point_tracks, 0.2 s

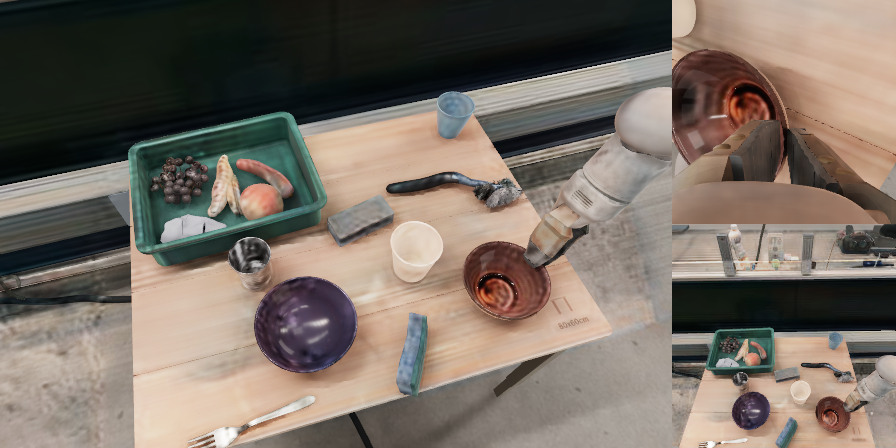R 348 63 776, -36 69 63, 78 -15 61, 6. Camera 736, 0 -56 -83
0: (584.5, 211.6, 0.700)
1: (531.7, 261.7, 0.768)
2: (539.1, 258.7, 0.784)

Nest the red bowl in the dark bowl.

0: (581.3, 204.4, 0.678)
1: (528.1, 256.2, 0.747)
2: (534.1, 253.9, 0.760)
